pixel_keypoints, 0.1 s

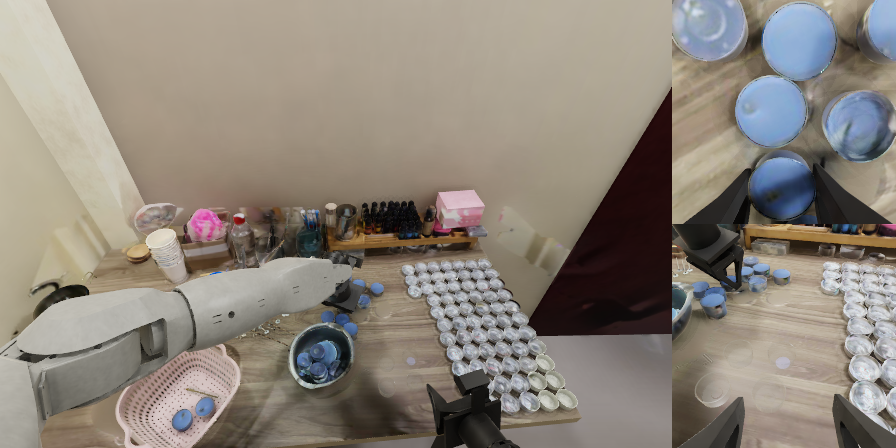R 205 307 629, -24 -28 93, 96 -20 19, 54. L 22 214 881, 15 55 82, 90 26 -34, 38. Base. Camera 748, -2 -76 -64

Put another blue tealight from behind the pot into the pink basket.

R649825500589751499626732501 L503595496518625498500615496 B500500500
